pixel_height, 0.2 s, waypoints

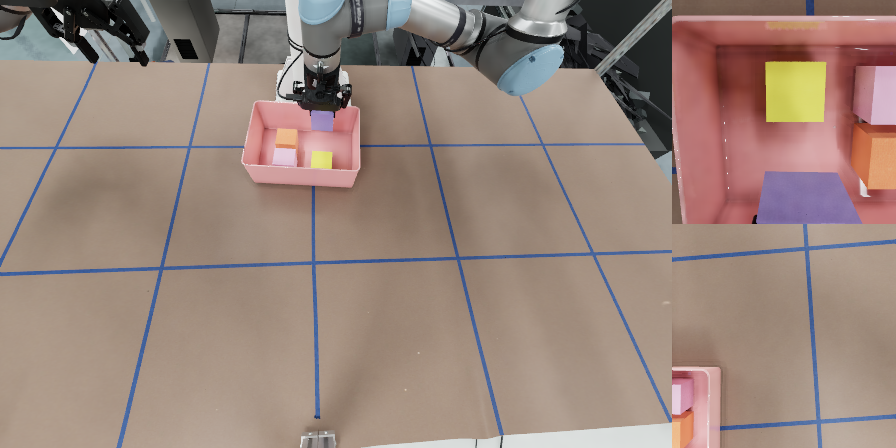R -378 342 473, 0 100 0, -100 0 2, 88. L -11 534 576, 0 98 20, -100 0 3, 59. Camera 698, 4 91 41, 100 -5 0

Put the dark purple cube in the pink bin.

R122063356 L322134081500500500460
